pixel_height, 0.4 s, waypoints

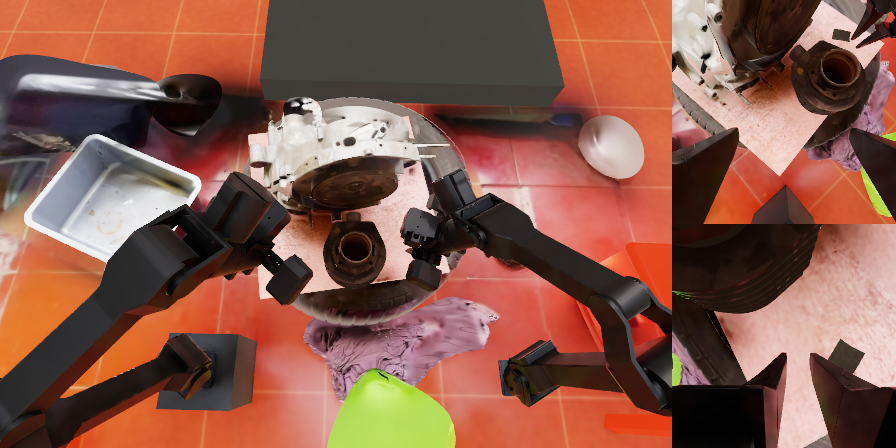R 163 746 241, -40 91 13, 33 1 94, 18. L -91 581 191, 34 87 36, 74 -1 -67, 86. Camera 1007, 1 93 36, 100 -1 0

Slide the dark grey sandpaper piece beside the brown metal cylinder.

R421236277497531499528 L278245426500500500501
